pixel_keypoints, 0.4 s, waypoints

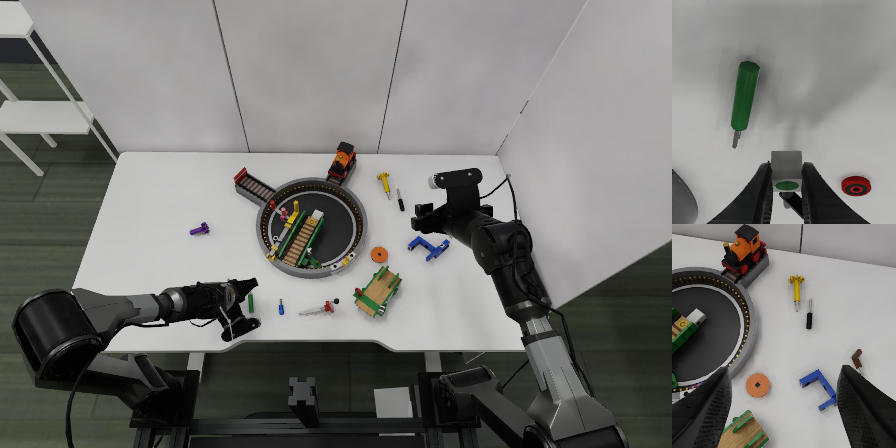R 191 -32 744, -19 -27 94, 98 -16 15, 59. L -247 169 923, -9 14 99, -89 43 -14, 15. Camera 939, 3 -51 -86

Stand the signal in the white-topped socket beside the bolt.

R630501500578480500620471501 L386599486402601490408592486
